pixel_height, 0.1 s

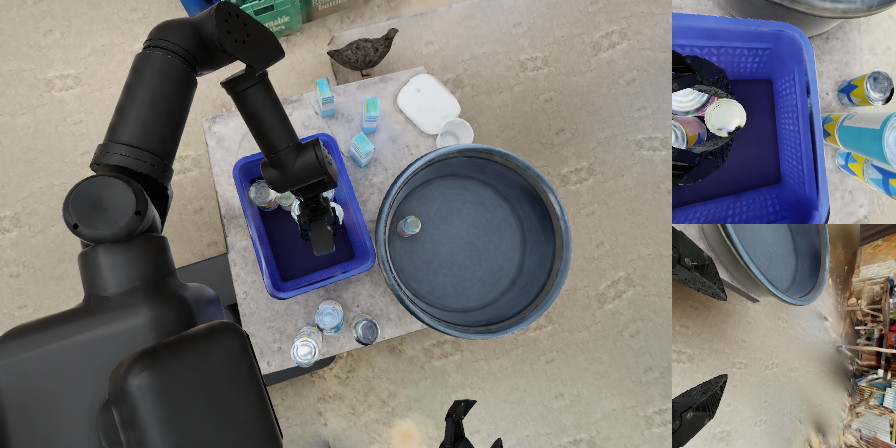R 363 908 -334, 68 59 42, 53 -1 -85, 95. L -33 1028 90, 7 94 -33, -97 0 -22, 49. Camera 1113, 1 99 12, 100 -1 0

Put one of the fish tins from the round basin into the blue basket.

L322237081500500500462
